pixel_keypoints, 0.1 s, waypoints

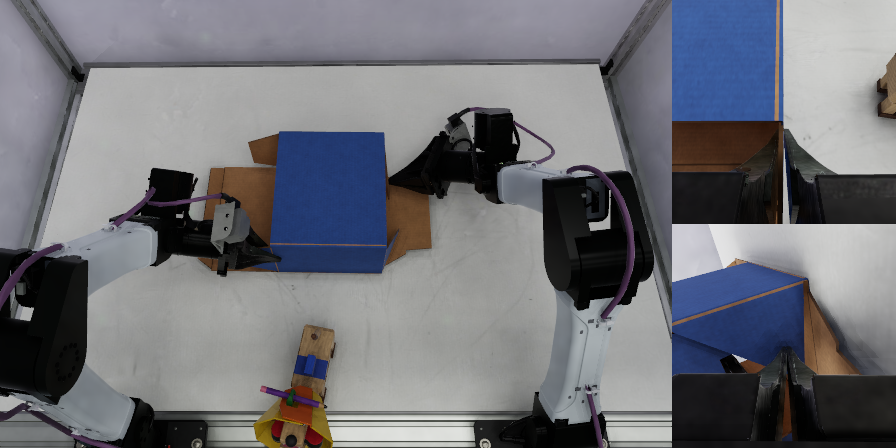R 112 -86 951, -80 -14 58, 43 54 72, 0. L -101 52 847, 97 12 21, -2 91 -42, 3. Camera 869, -1 -42 -91

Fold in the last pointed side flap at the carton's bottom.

R616444490554430491557440491 L366535501439554502439540500
